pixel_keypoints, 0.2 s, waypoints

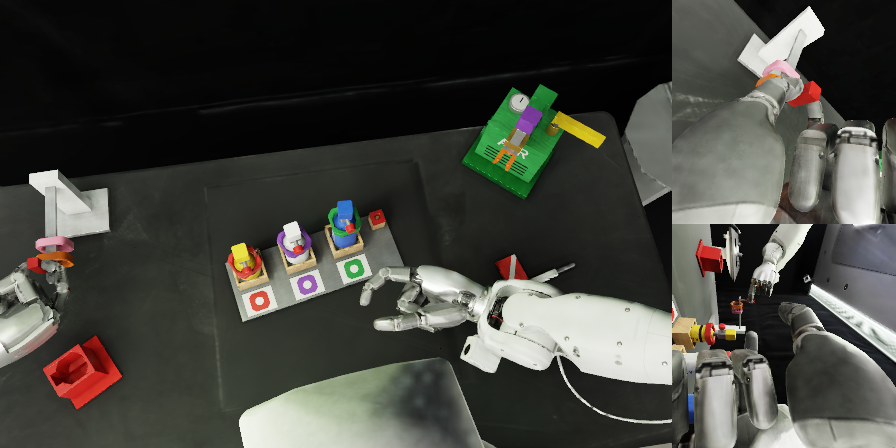R 55 125 862, -91 39 -15, 35 51 -79, 39, tips -54 -71 200, -51 -118 200, -27 -76 100, -7 -79 93, 14 -82 84. L -430 61 883, -12 -82 57, 99 -15 1, 13, tips -43 84 192, -42 105 192, -26 77 98, -6 78 94, 16 80 88. Camera 1028, 0 -33 -94

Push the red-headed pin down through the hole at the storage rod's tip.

R613582500530613502548655498t500499500i500500500l500500500 L193679507213562507199565507t500500500m500500500l500500500
